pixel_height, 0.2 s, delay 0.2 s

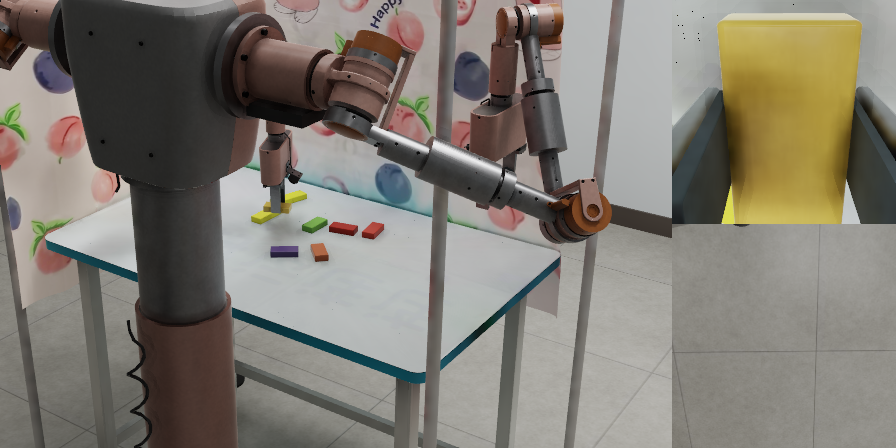R 270 690 1643, 0 100 -1, 58 1 81, 78. L -133 958 2213, 0 100 0, -20 0 -98, 29. Camera 1015, 0 41 91, 100 0 0

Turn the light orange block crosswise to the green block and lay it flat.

R495193325 L278210043500533500493
